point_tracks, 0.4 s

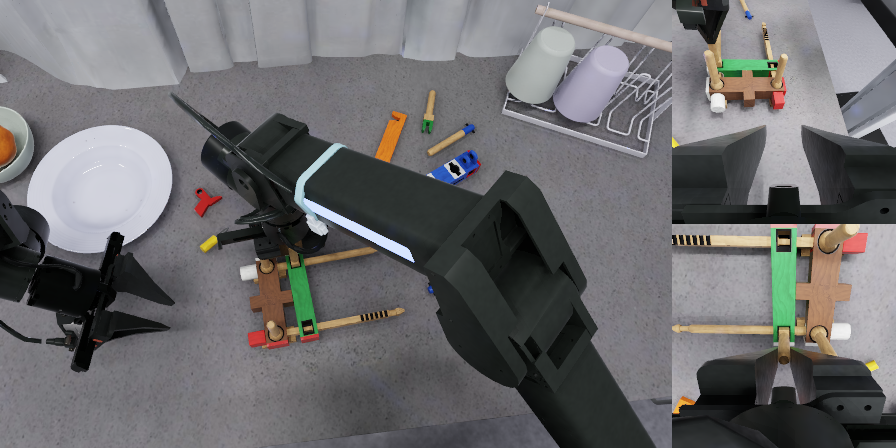R -60 34 695, 0 38 92, -98 19 -8, 11. L -214 110 623, 76 36 54, 1 82 -57, 32. Camera 756, 1 -38 -92
0: (284.0, 213.6, 0.584)
1: (303.3, 246.6, 0.696)
2: (280.9, 251.1, 0.694)
10: (59.6, 284.9, 0.558)
11: (158.5, 333.7, 0.608)
12: (166.4, 294.7, 0.638)

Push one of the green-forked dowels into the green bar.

0: (283.2, 214.8, 0.587)
1: (308.5, 246.3, 0.700)
2: (274.1, 253.0, 0.696)
10: (59.5, 285.0, 0.558)
11: (158.4, 334.2, 0.608)
12: (166.4, 294.2, 0.638)
